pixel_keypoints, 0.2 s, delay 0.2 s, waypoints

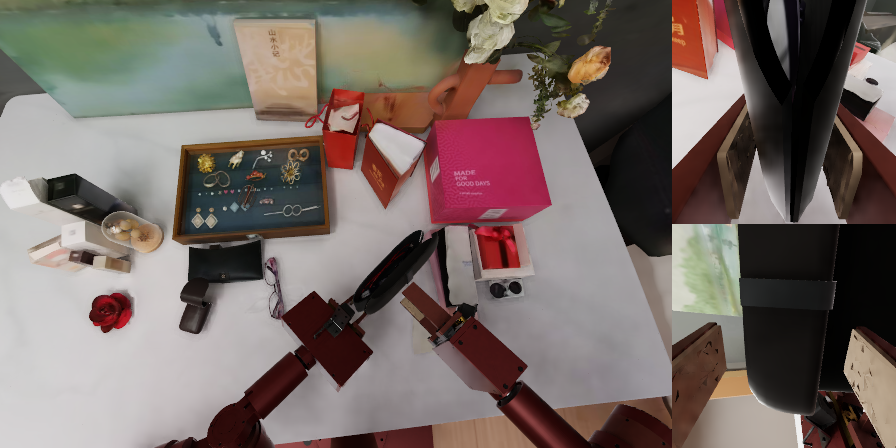R 115 112 443, -65 -63 43, 15 45 88, 54. L 57 138 543, 72 -50 49, 69 60 -41, 25. Camera 683, 0 -33 -95

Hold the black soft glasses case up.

R658708520594603494585617507 L471647549519586567507567531
